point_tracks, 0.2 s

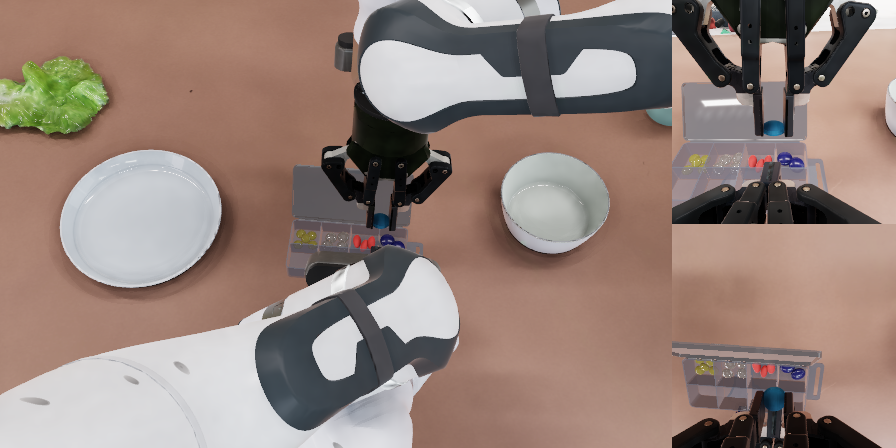R 49 -9 921, -4 70 71, 100 4 1, 20. L 45 39 936, 9 -49 87, 100 7 -7, 1. Camera 854, -2 -52 -86
0: (390.4, 130.0, 0.835)
1: (362.9, 215.1, 0.921)
2: (399.4, 216.6, 0.921)
10: (370.2, 323.2, 0.832)
11: (386.3, 260.1, 0.935)
12: (366.9, 258.6, 0.937)

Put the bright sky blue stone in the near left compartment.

0: (333.0, 132.9, 0.836)
1: (319.8, 218.3, 0.922)
2: (338.1, 220.1, 0.921)
10: (370.5, 323.5, 0.832)
11: (385.9, 260.2, 0.935)
12: (367.8, 258.8, 0.936)
